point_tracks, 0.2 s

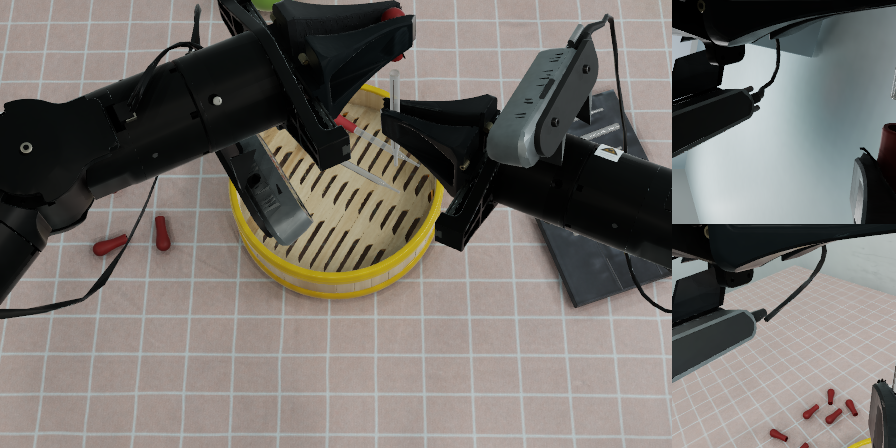R 45 -71 594, -86 -37 36, 51 -73 46, 5. L 30 -117 530, 89 -40 21, -45 -71 54, 10. Camera 865, -2 -35 -94
0: (571.2, 181.6, 0.550)
1: (393.7, 132.3, 0.588)
2: (411.3, 107.2, 0.600)
10: (202.1, 104.8, 0.505)
11: (372.8, 16.1, 0.538)
12: (396.9, 45.9, 0.522)

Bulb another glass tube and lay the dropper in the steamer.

0: (569.3, 176.9, 0.554)
1: (395.9, 123.2, 0.593)
2: (410.2, 103.9, 0.602)
10: (207.5, 102.1, 0.511)
11: (379.0, 19.3, 0.543)
12: (395.0, 38.0, 0.532)
